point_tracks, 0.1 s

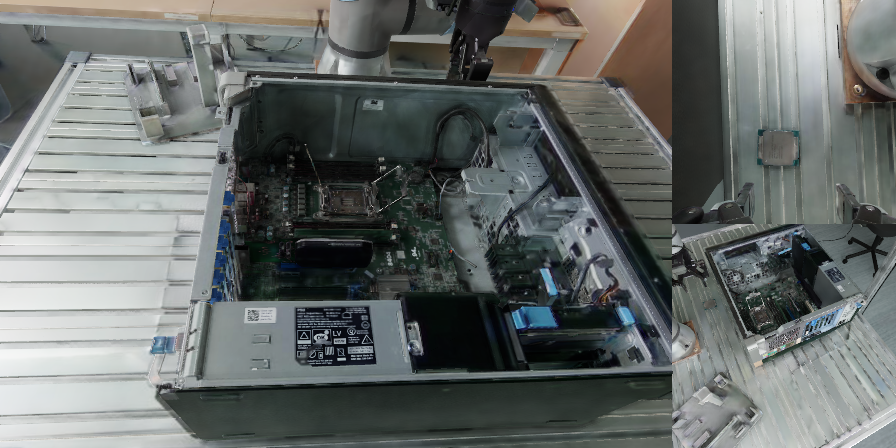R 203 -223 713, -8 62 78, 0 -78 63, 64. Camera 494, 8 -62 -78
0: (480.4, 22.7, 0.620)
1: (460.0, 108.0, 0.687)
2: (451.4, 79.0, 0.740)

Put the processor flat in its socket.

0: (478.3, 27.6, 0.626)
1: (458.6, 111.8, 0.692)
2: (449.6, 82.7, 0.745)
